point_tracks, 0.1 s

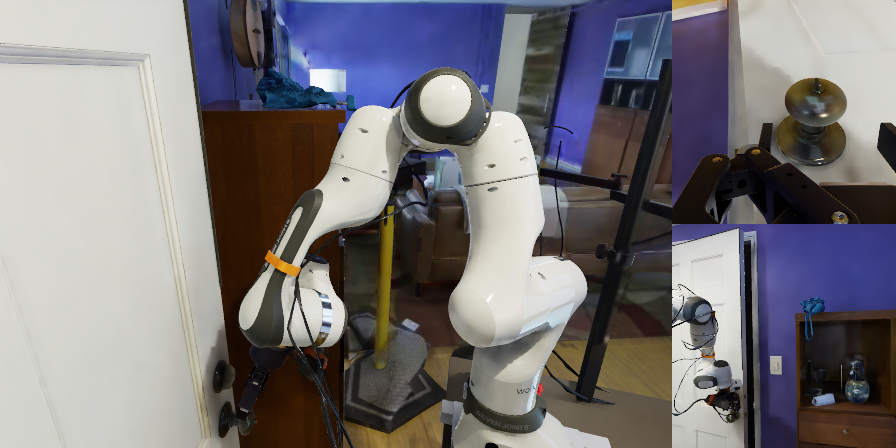R -182 368 808, -39 89 22, -7 21 -98, 76. Camera 102, 0 -93 -37
0: (267.9, 355.4, 0.782)
1: (253.8, 389.1, 0.855)
2: (239.9, 419.8, 0.761)

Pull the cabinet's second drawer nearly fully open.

0: (293.8, 330.8, 0.782)
1: (279.7, 365.7, 0.858)
2: (268.4, 393.6, 0.768)
